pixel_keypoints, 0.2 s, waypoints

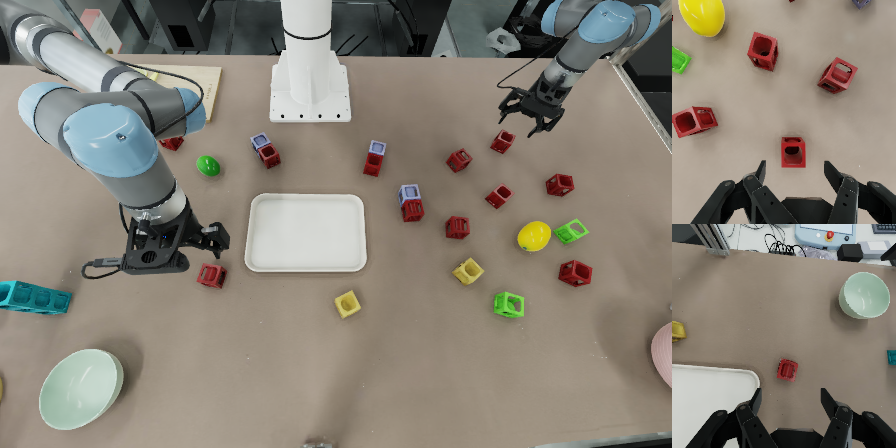R -286 66 570, -12 54 84, -99 4 -16, 88. L 532 -283 839, -5 41 91, -83 -52 19, 88. Camera 700, 5 -41 -91

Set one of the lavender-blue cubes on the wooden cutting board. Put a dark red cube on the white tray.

R412470541449520527397525537 L705310500
